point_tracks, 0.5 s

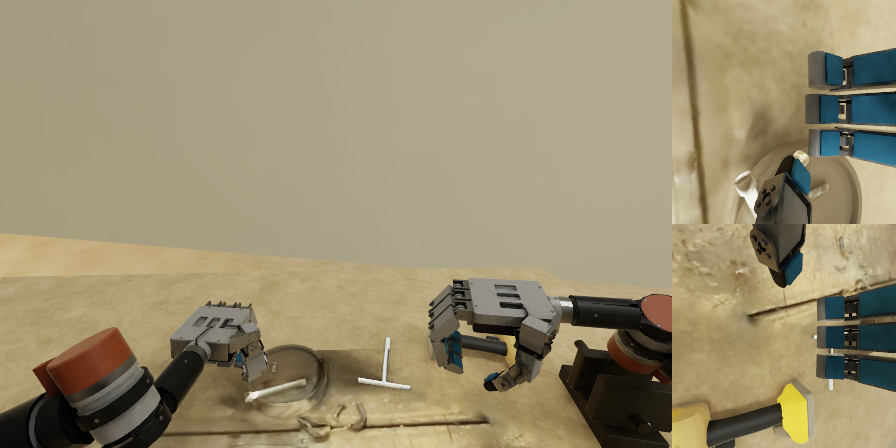R 233 254 546, -1 94 35, 66 27 -70, 31, tips -99 -65 136, -97 -108 134, -71 -124 130, -45 -139 126. L -181 295 652, -1 95 32, -46 -29 84, 6, tips -99 75 129, -84 92 118, -55 99 108, -29 112 98. Base. Camera 547, 0 -94 -35
0: (484.6, 314.0, 0.504)
1: (458.9, 364.5, 0.563)
2: (487.3, 382.2, 0.528)
3: (-0.099, -0.065, 0.136)
4: (-0.097, -0.108, 0.134)
5: (-0.071, -0.124, 0.130)
6: (-0.045, -0.139, 0.126)
10: (241.7, 318.8, 0.613)
11: (245.5, 364.7, 0.662)
12: (248.4, 373.2, 0.641)
13: (-0.099, 0.075, 0.129)
14: (-0.084, 0.092, 0.118)
15: (-0.055, 0.099, 0.108)
16: (-0.029, 0.112, 0.098)
base: (0.000, 0.000, 0.000)

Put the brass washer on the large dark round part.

0: (484.7, 314.0, 0.504)
1: (458.9, 364.5, 0.563)
2: (487.6, 382.3, 0.527)
4: (-0.097, -0.108, 0.133)
5: (-0.071, -0.123, 0.130)
6: (-0.044, -0.138, 0.126)
10: (248.1, 316.3, 0.619)
11: (251.4, 362.0, 0.669)
12: (254.0, 370.4, 0.647)
13: (-0.098, 0.076, 0.128)
14: (-0.085, 0.092, 0.119)
16: (-0.028, 0.112, 0.097)
